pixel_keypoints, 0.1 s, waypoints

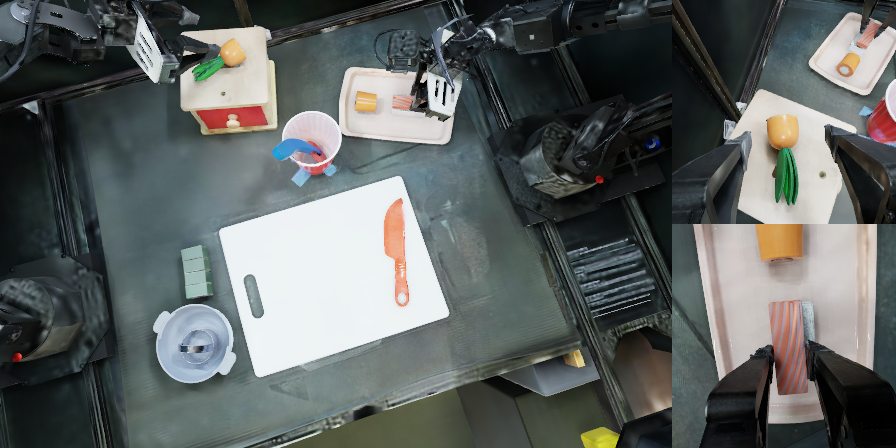R 150 -235 739, -34 14 93, 14 -97 20, 23. L -201 -287 586, 69 -32 65, 54 83 -17, 57. Camera 723, 0 -20 -98

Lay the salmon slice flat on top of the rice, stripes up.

R617266506578322509579308503 L284216501381248500356187501
